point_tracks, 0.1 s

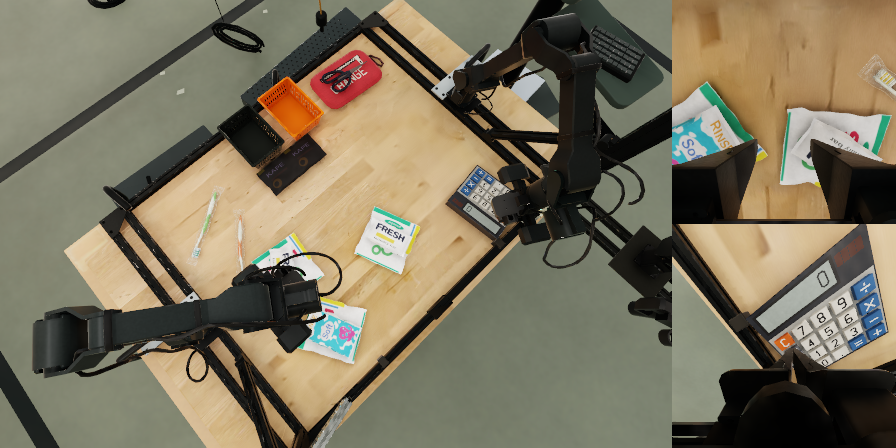R 433 -31 863, 0 23 97, -22 -95 22, 0. L -131 185 759, -1 24 97, -66 -73 18, 44. Camera 888, 0 -25 -97
0: (536.5, 196.8, 0.747)
1: (510.7, 215.2, 0.861)
2: (508.1, 207.7, 0.866)
10: (266.1, 307.6, 0.642)
11: (267.3, 297.1, 0.764)
12: (285.7, 319.4, 0.753)

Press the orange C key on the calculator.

0: (532.6, 202.7, 0.757)
1: (507.8, 220.4, 0.871)
2: (505.2, 213.0, 0.876)
10: (266.1, 307.6, 0.643)
11: (267.3, 297.2, 0.765)
12: (285.6, 319.5, 0.753)
